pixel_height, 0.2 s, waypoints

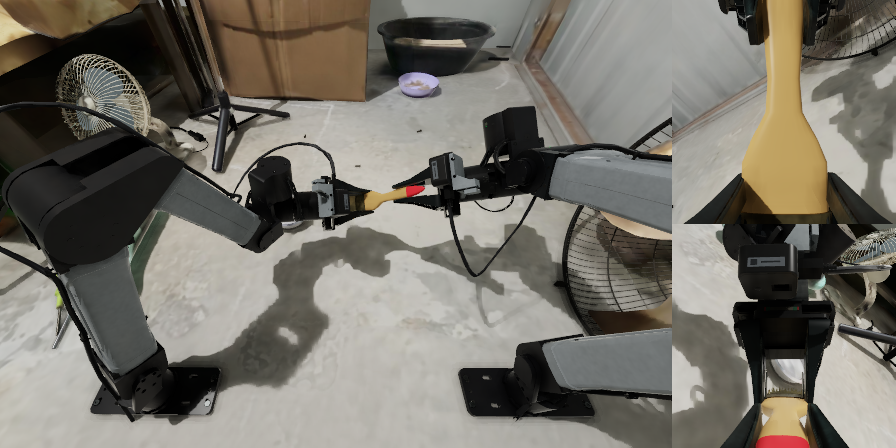R 111 338 350, -95 29 11, -9 -58 81, 23. L 55 394 385, 99 5 14, 8 58 -81, 38. Camera 545, -1 77 64, 100 1 0

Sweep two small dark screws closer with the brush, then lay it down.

R401194206501500500477 L366201153500500499524
